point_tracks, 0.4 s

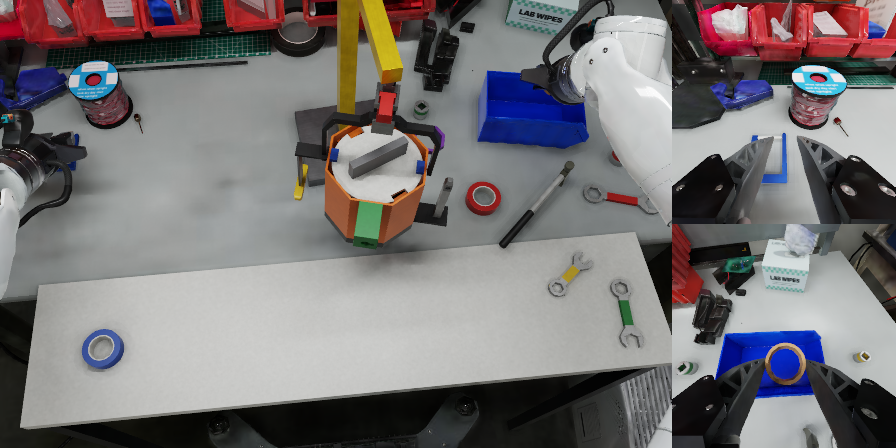R 365 -232 966, 10 -14 98, 98 16 -8, 40. L -472 -149 1006, -6 -45 89, 100 -7 3, 27. Camera 899, 0 -44 -90
0: (579.8, 75.4, 0.848)
1: (539.0, 80.7, 0.968)
2: (575.7, 85.7, 0.964)
10: (32.9, 162.1, 0.899)
11: (74.7, 136.5, 1.006)
12: (47.3, 138.3, 1.005)

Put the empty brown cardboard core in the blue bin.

0: (571.7, 77.7, 0.882)
1: (544.5, 83.6, 1.001)
2: (556.4, 85.2, 0.999)
10: (46.3, 180.0, 0.936)
11: (84.8, 153.5, 1.044)
12: (58.5, 155.4, 1.042)
